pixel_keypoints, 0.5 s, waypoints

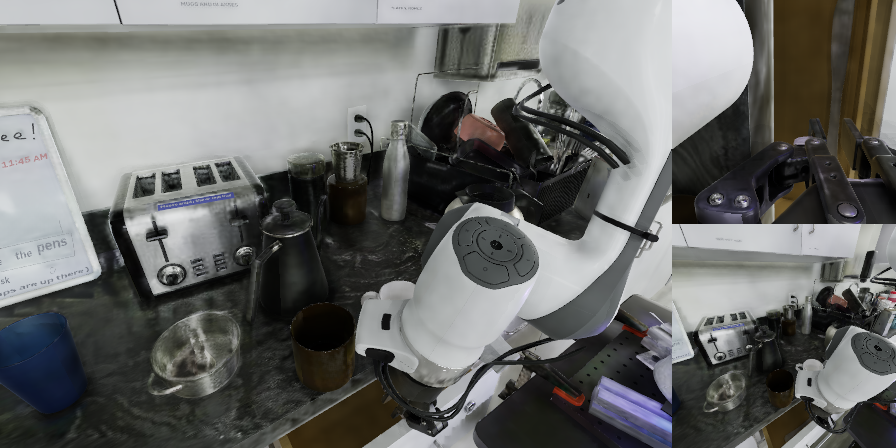R 88 274 494, -11 73 67, 51 62 -59, 19. Camera 434, -3 -87 -49

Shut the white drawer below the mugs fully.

R627755311579771359590801376
